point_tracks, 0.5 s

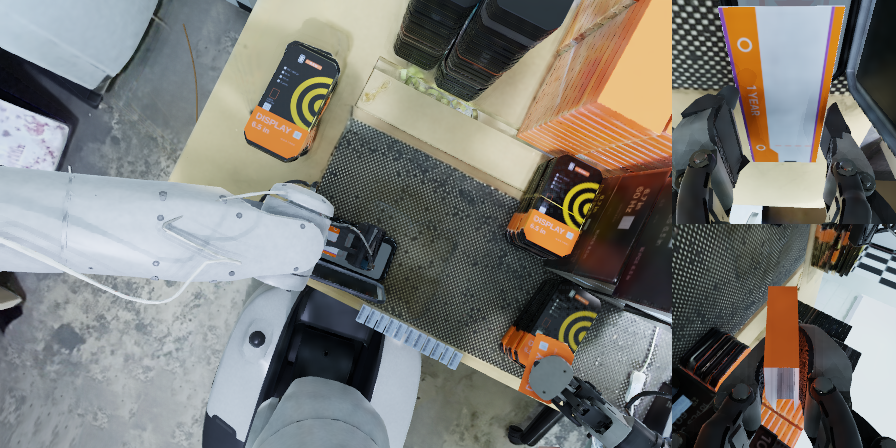R 294 205 547, -65 -59 47, -50 -13 -86, 14. L -52 8 658, 0 -2 100, -37 93 2, 52. Camera 708, 0 3 -100
0: (624.3, 437.6, 0.491)
1: (540.5, 364.0, 0.562)
2: (539.6, 368.5, 0.533)
10: (298.8, 232.0, 0.538)
11: (298.3, 248.1, 0.659)
12: (313.4, 209.6, 0.657)

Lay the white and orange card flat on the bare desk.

0: (624.5, 437.5, 0.491)
1: (540.5, 364.2, 0.560)
2: (539.8, 368.2, 0.534)
10: (253.5, 213.8, 0.535)
11: (261.4, 232.1, 0.656)
12: (275.8, 195.6, 0.654)
